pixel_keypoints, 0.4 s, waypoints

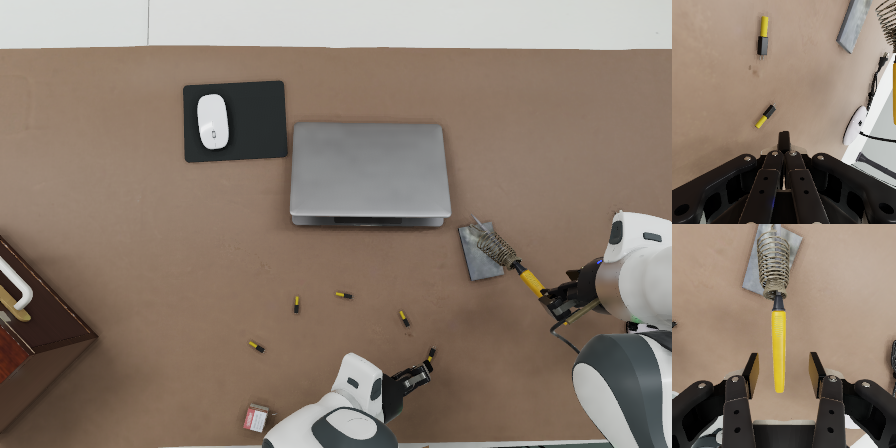R 363 100 697, 1 14 99, 84 -55 7, 50. L 164 263 787, 72 -14 68, 54 -51 -67, 0. Camera 866, 2 -12 -99

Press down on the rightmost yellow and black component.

R760601525700613521731580522 L554748520598708518592712514
